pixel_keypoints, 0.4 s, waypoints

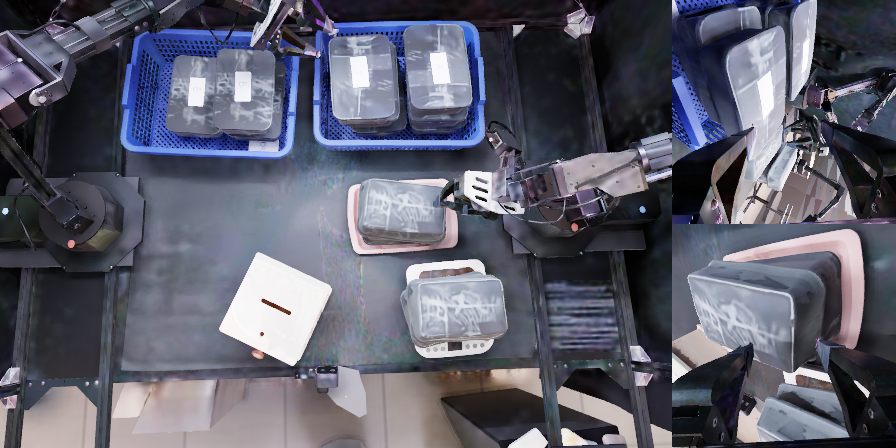R 210 -35 859, -54 12 83, 83 19 52, 54. L -24 -320 815, 87 22 43, 47 -22 -85, 59. Camera 952, 1 -20 -98

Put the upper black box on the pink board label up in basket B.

R667455500599466502625477498 L420184495496205492475244498
